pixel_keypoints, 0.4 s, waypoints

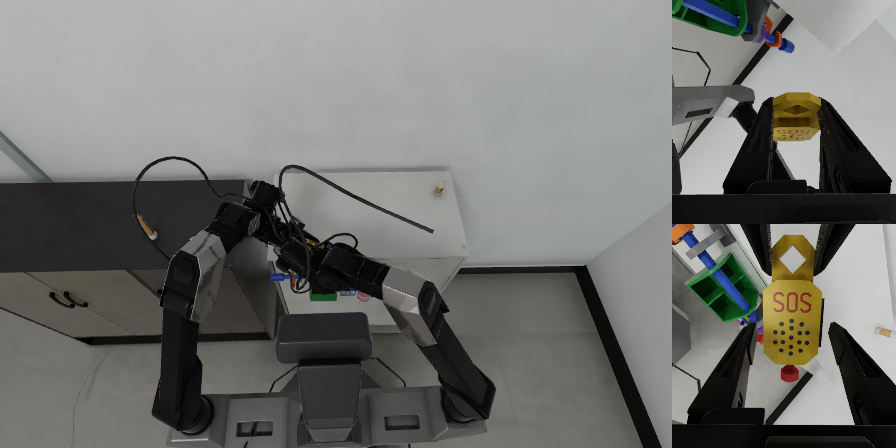R -25 82 895, -1 -14 99, 49 -87 -12, 59. L -61 57 933, 74 33 58, 49 -86 -13, 32. Camera 958, 1 -52 -86

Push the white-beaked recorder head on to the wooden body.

R503557481491567481510522488 L439535502474548524470556521
